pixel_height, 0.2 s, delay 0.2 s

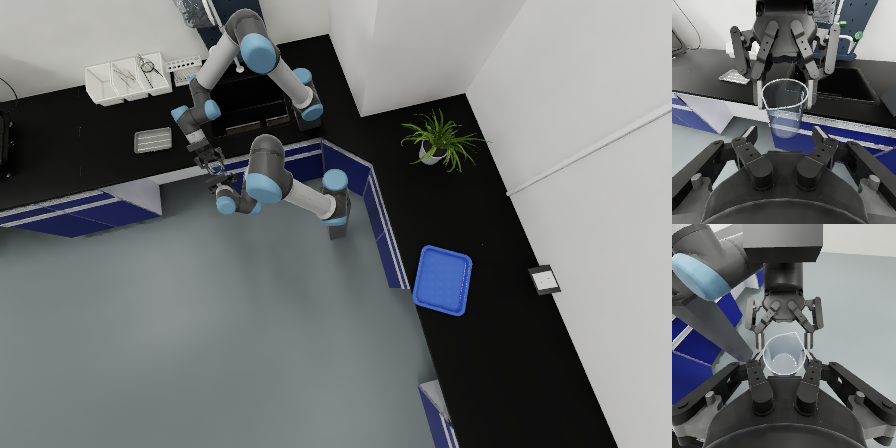R -606 1199 579, 33 70 -63, -89 0 -46, 55. L -591 1238 549, -38 57 72, 89 1 46, 85. Camera 1468, 0 97 24, 100 0 0

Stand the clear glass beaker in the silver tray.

R205160260500515500460 L226186230500500499500
